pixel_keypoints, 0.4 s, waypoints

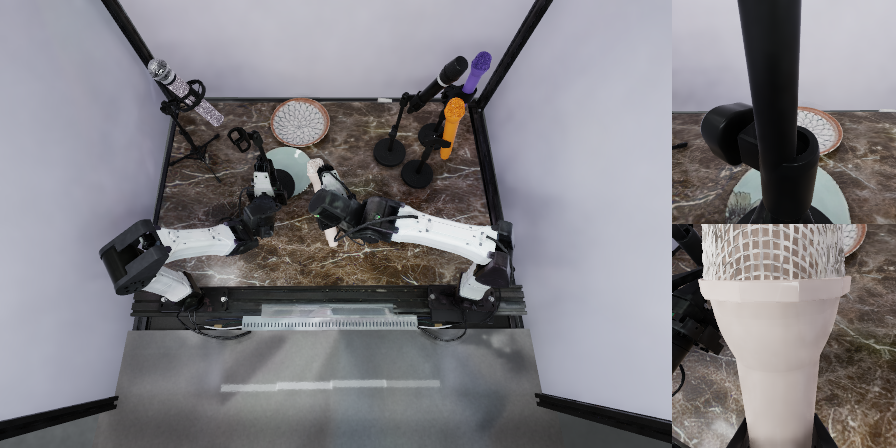R -29 -53 857, -39 -30 87, 91 -30 30, 34. L -185 -146 951, 2 -88 48, 100 2 -1, 16. Camera 1034, 1 -35 -94

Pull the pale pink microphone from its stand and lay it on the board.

R523492597510497608517495593 L424400502421346489414349489
